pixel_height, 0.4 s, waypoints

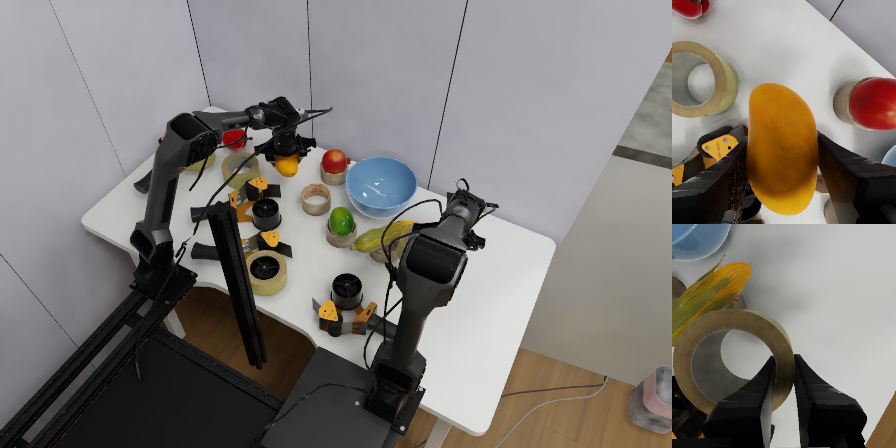R 257 1002 748, -3 97 26, 97 8 -21, 19. L -134 1024 1065, -6 96 27, 98 0 21, 62. Camera 1144, 0 77 63, 100 -1 0

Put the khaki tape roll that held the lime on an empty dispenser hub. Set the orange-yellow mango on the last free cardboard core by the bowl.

R408250147508473504481 L307172116499525500475
